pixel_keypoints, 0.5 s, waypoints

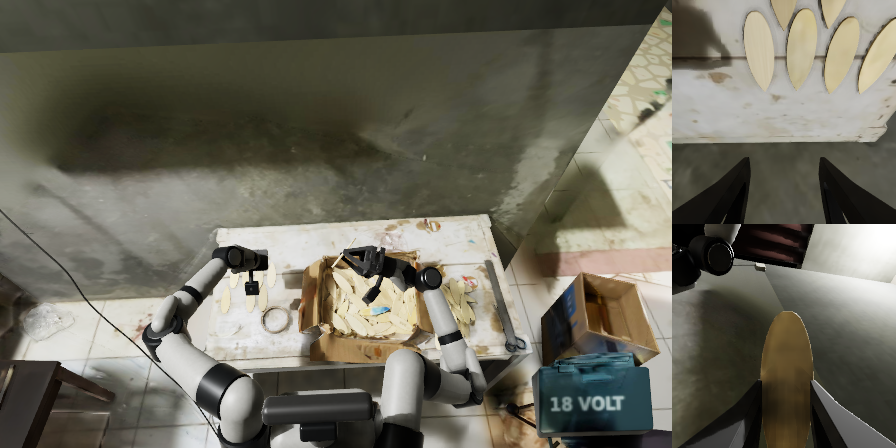R 25 81 1066, -94 -30 -17, 27 -34 -90, 29. L -267 127 1359, -1 14 99, -100 5 -1, 44. Camera 1332, -2 -57 -82

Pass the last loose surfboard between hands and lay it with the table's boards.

R550581500506576497509573502 L414552500410557500432555500
